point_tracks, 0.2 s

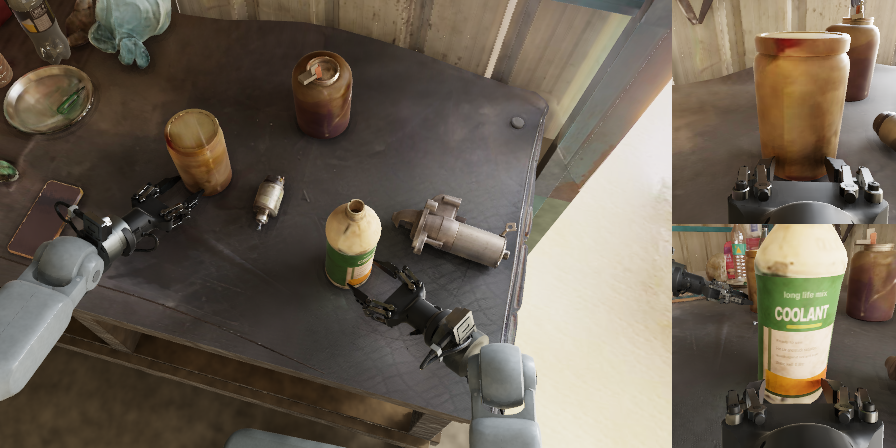R 49 91 1050, -66 -43 61, 71 -63 32, 65. L -286 -75 1137, 51 -54 67, 84 48 -25, 57. Camera 1008, 0 -46 -89
0: (412.4, 309.1, 0.977)
1: (346.6, 290.0, 1.037)
2: (379.0, 259.1, 1.064)
10: (144.8, 218.0, 1.057)
11: (205.2, 194.6, 1.127)
12: (174.7, 176.3, 1.147)

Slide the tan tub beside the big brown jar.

0: (412.4, 309.1, 0.977)
1: (346.7, 289.9, 1.037)
2: (379.0, 259.2, 1.064)
10: (151.2, 210.2, 1.063)
11: (210.5, 187.2, 1.134)
12: (180.5, 169.5, 1.153)
